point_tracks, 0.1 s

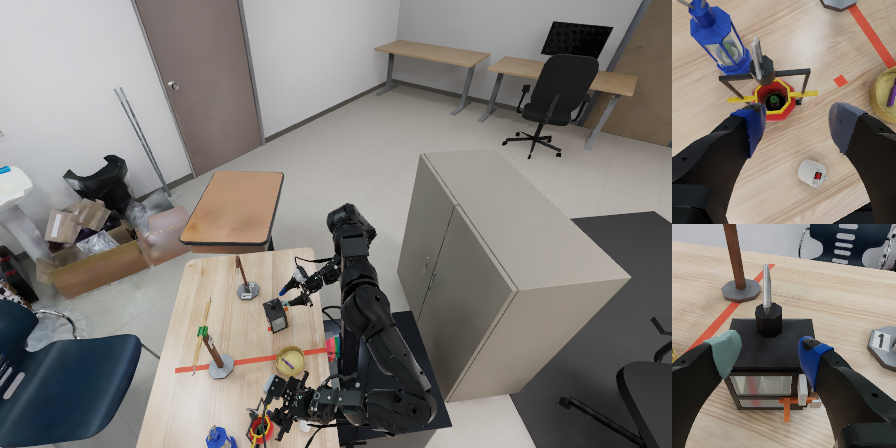R -200 282 1173, -88 42 -22, -45 -59 66, 43. L -166 476 830, -70 34 63, 34 -61 71, 43. Camera 1116, 0 -75 -66
0: (311.5, 284.2, 1.200)
1: (285.8, 305.5, 1.152)
2: (280.1, 292.9, 1.194)
10: (302.3, 403.9, 0.755)
11: (279.3, 391.2, 0.852)
12: (267.8, 415.3, 0.807)

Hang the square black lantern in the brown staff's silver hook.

0: (311.5, 284.2, 1.200)
1: (285.9, 305.5, 1.152)
2: (280.1, 292.9, 1.194)
10: (292.2, 412.9, 0.739)
11: (269.4, 402.1, 0.834)
12: (259.1, 428.8, 0.787)
